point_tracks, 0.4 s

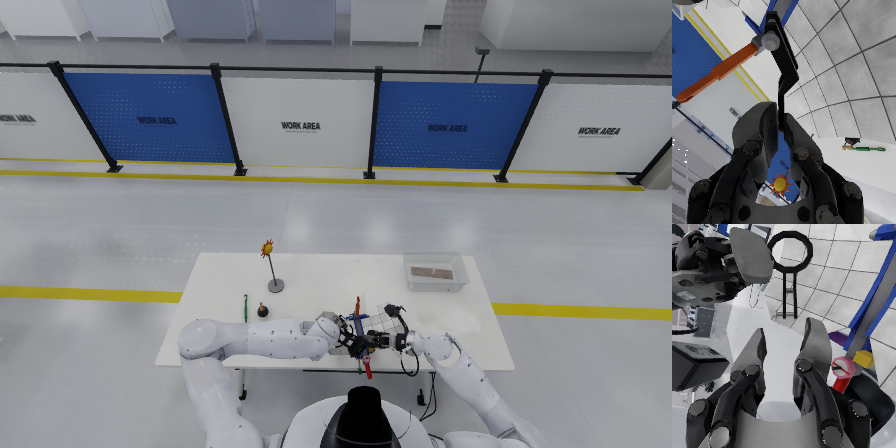R 105 395 1081, -90 4 44, 43 30 85, 36. L 10 361 1116, 24 16 96, -60 80 1, 5. Camera 1323, 0 -70 -71
0: (400.4, 342.3, 1.029)
1: (363.3, 338.1, 1.057)
2: (368.9, 337.8, 1.105)
10: (330.2, 330.2, 1.001)
11: (336.8, 327.5, 1.116)
12: (341.0, 321.9, 1.116)

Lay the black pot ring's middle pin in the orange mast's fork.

0: (408.9, 334.4, 1.021)
1: (371.5, 330.4, 1.054)
2: (377.4, 327.8, 1.103)
10: (332.3, 330.8, 1.007)
11: (341.7, 328.3, 1.119)
12: (344.0, 323.2, 1.119)
